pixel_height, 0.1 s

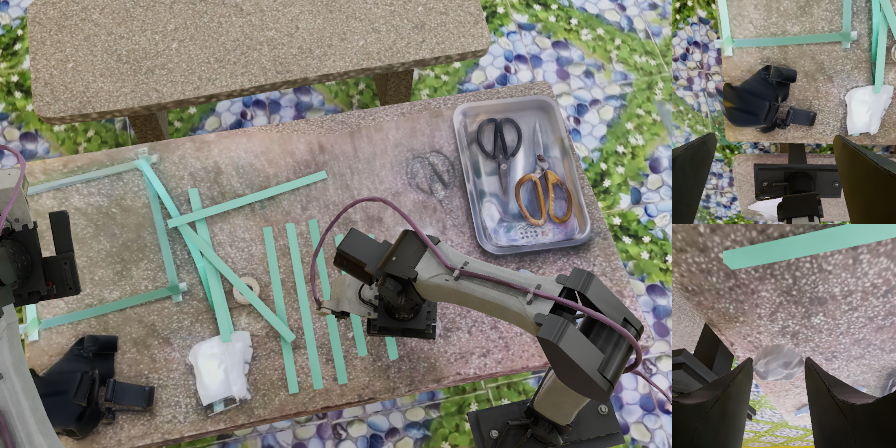R 136 1141 323, 4 100 -3, 8 3 100, 38. L -377 900 306, -11 88 45, 98 2 19, 87. Camera 1212, 0 92 40, 100 0 0

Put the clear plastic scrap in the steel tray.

R440290092505544504496 L036283312500500500500
